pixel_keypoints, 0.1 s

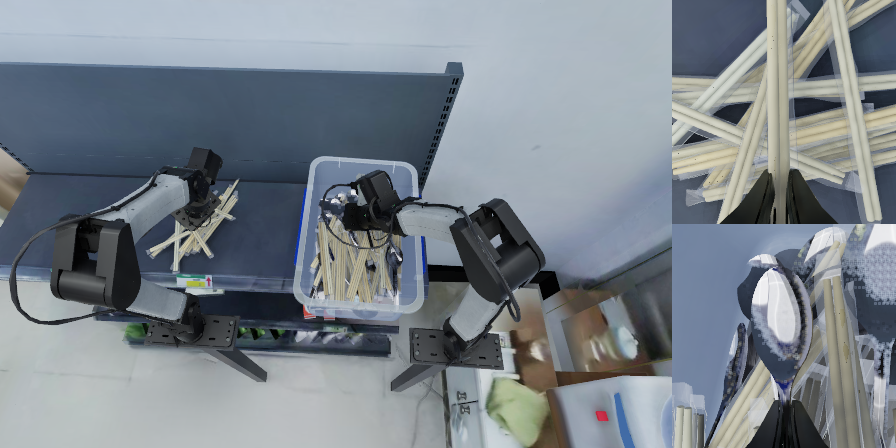R 28 -13 959, -50 5 86, 86 3 50, 5. L -358 -20 928, -35 23 91, 58 -71 40, 9. Camera 884, 1 -49 -87

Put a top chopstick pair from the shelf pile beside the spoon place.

R538482488508486490513486486 L343474488350487489344494494
